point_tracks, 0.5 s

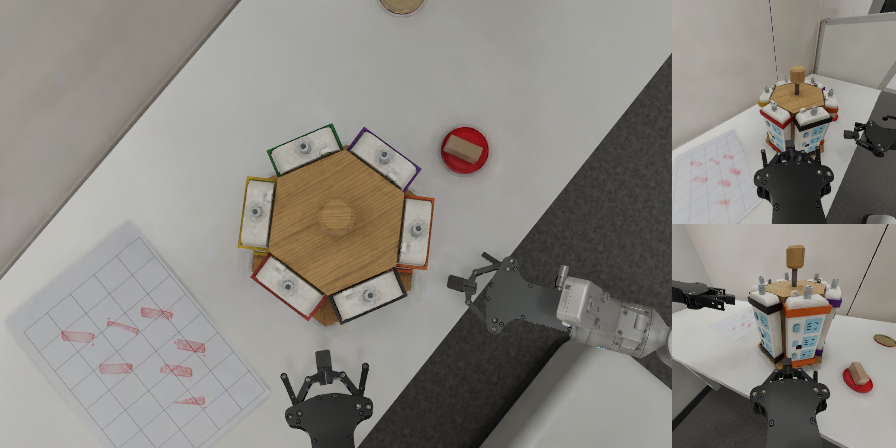R 142 70 840, -94 -23 27, 26 -96 8, 0. L -13 146 760, -12 -90 41, 99 -12 3, 0. Camera 951, 0 -9 -100
0: (561.2, 310.5, 0.808)
1: (454.9, 291.8, 0.839)
2: (459.1, 275.3, 0.840)
10: (337.6, 479.6, 0.711)
11: (333.2, 359.9, 0.760)
12: (314.5, 362.3, 0.760)

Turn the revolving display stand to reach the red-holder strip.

0: (555.9, 314.2, 0.813)
1: (450.6, 295.6, 0.846)
2: (454.8, 279.2, 0.848)
10: (335.1, 476.6, 0.712)
11: (332.3, 357.5, 0.763)
12: (313.7, 359.7, 0.763)
